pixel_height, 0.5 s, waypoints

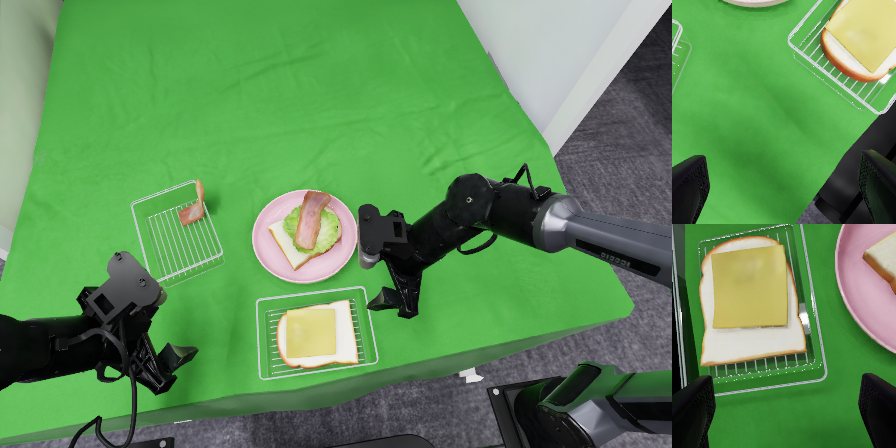R 55 556 216, -51 86 -10, -2 11 99, 75. L -224 514 131, 31 89 33, 75 -1 -66, 79. Camera 692, 0 87 50, 100 0 0

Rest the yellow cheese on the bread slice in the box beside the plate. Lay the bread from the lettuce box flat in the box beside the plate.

R392277143507504503505 L169330178500500500501
